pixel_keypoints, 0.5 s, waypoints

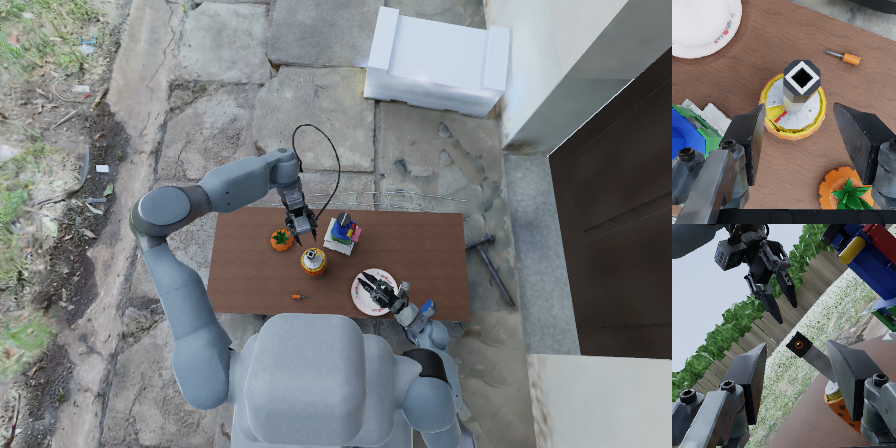R 86 173 1189, -77 -63 2, 32 -37 87, 42. L -92 58 1195, 19 73 66, -93 34 -11, 45. Camera 1529, 0 -31 -95

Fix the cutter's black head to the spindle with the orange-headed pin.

R555614500524587496529571504 L455521422461559441471541448
